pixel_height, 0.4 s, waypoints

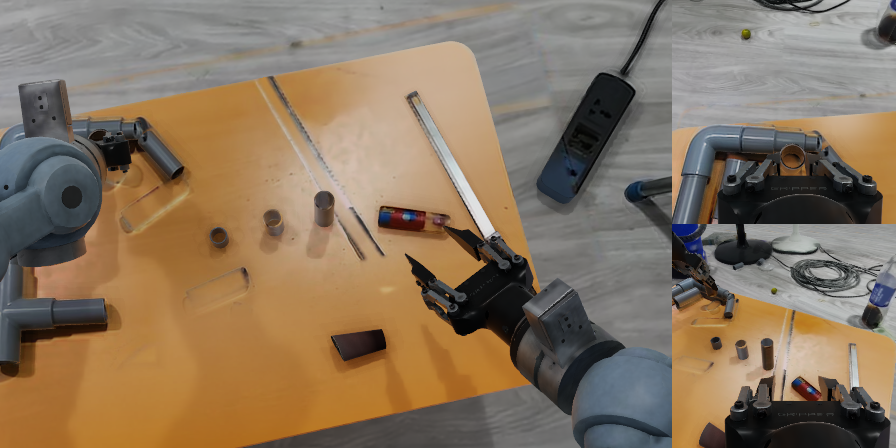R 96 953 257, -47 61 63, 80 -1 60, 48. L -266 1030 400, -6 87 49, 99 0 12, 26. Camera 1084, 0 96 28, 100 0 0

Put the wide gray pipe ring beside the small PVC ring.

R430246131500500500501 L141205063500500501474
